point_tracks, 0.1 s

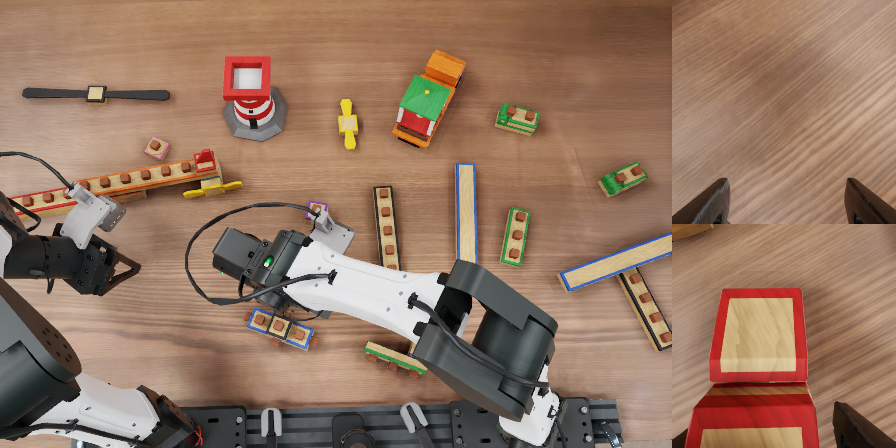R -31 88 869, 14 9 99, 88 44 -16, 48. L -327 54 859, 47 8 88, 79 41 -46, 55. Camera 885, 1 -31 -95
0: (300.3, 282.6, 0.751)
1: (296.5, 271.1, 0.875)
2: (335.5, 291.5, 0.864)
10: (48.2, 257.5, 0.754)
11: (136.3, 270.7, 0.842)
12: (106.0, 248.9, 0.876)

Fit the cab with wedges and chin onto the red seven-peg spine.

0: (289.2, 282.2, 0.711)
1: (284.8, 270.3, 0.834)
2: (326.8, 291.4, 0.824)
10: (42.7, 243.6, 0.751)
11: (130.1, 259.1, 0.844)
12: (91.1, 248.2, 0.877)
